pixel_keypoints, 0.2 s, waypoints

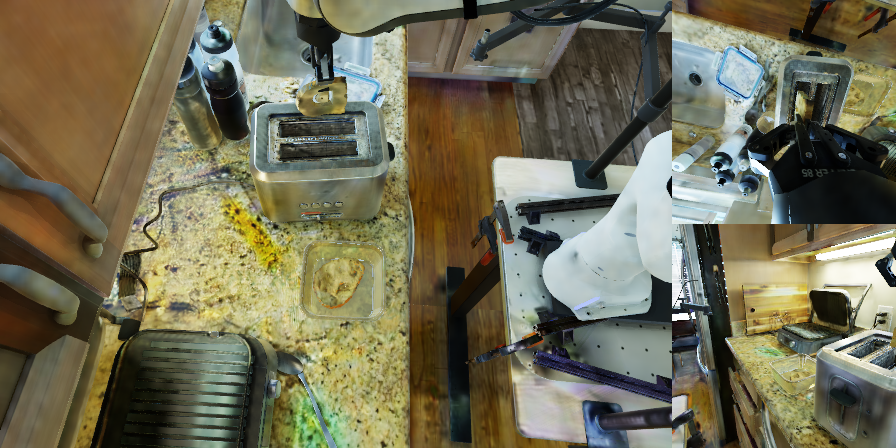R -23 -245 748, 0 41 91, 13 90 -41, 8. Camera 850, 0 -45 -89

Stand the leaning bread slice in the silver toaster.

R484245545485311538487330540
